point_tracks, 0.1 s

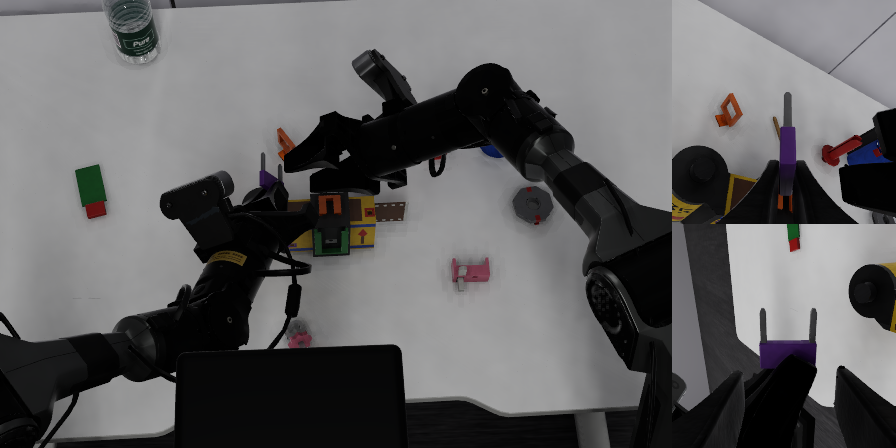R -29 -58 1080, -84 25 48, 54 36 76, 47. L -68 -32 1100, 24 -59 77, 84 -27 -47, 6. Camera 1144, 0 -45 -89
0: (407.4, 137.6, 1.023)
1: (291.2, 157.1, 1.054)
2: (326.2, 182.1, 1.105)
10: (239.4, 262.8, 1.008)
11: (283.9, 191.0, 1.094)
12: (264.2, 197.9, 1.107)

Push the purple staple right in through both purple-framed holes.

0: (413.1, 136.5, 1.020)
1: (296.9, 156.9, 1.052)
2: (331.9, 182.0, 1.103)
10: (239.4, 262.8, 1.008)
11: (281.5, 191.9, 1.096)
12: (266.6, 197.1, 1.105)
